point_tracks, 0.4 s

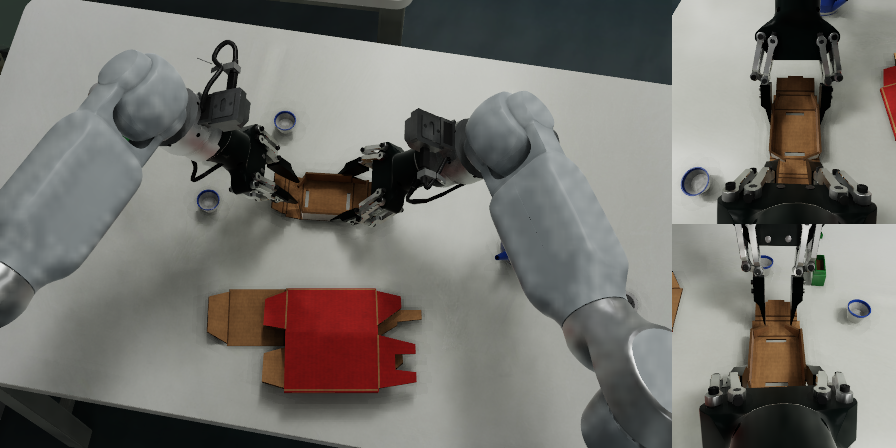R 2 -35 1307, -67 24 70, 6 -92 38, 61. L -58 -46 1295, 53 35 77, -6 92 -38, 30. Camera 1204, 0 -38 -92
0: (401.0, 173.9, 1.223)
1: (335.9, 226.1, 1.292)
2: (339.5, 171.7, 1.323)
10: (238.5, 153.7, 1.202)
11: (291.3, 206.9, 1.286)
12: (294.0, 172.9, 1.304)

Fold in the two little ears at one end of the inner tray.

0: (400.9, 173.9, 1.223)
1: (336.0, 223.9, 1.293)
2: (339.4, 174.1, 1.321)
10: (242.3, 153.3, 1.200)
11: (295.0, 206.1, 1.283)
12: (297.7, 173.7, 1.301)
